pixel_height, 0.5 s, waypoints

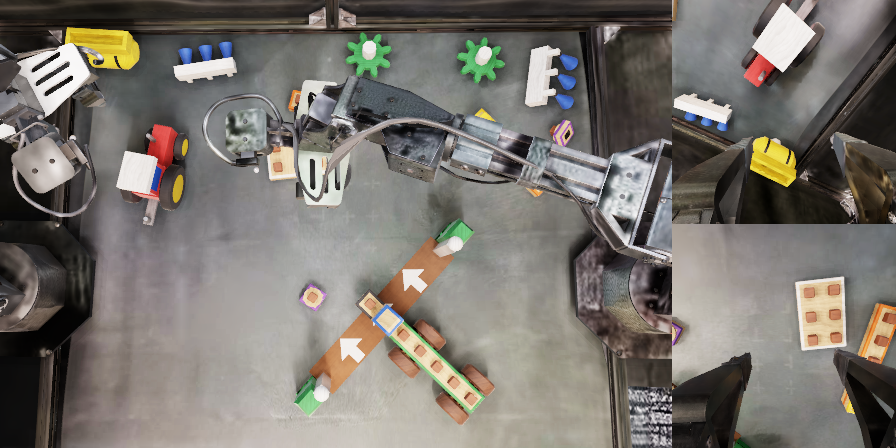R -41 726 171, -24 97 -4, -1 4 100, 64. L -327 661 219, 6 100 5, -86 8 -50, 64. Camera 861, 0 99 12, 100 1 0

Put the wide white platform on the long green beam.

R304148098503492501501 L079116195498500501501
